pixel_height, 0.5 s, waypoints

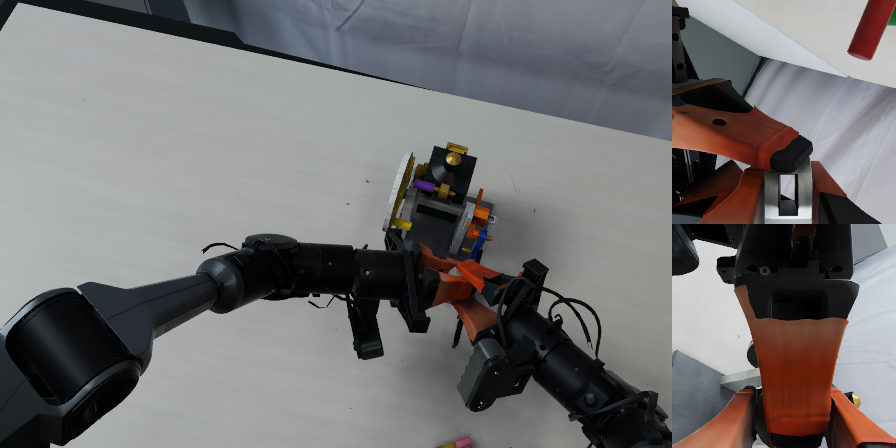R 151 715 257, -59 30 75, 19 -85 49, 35. L 148 717 263, 98 19 1, -10 48 87, 20. Camera 895, 0 91 42, 100 0 0

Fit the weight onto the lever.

R468288180500500500510 L401298176492487512480
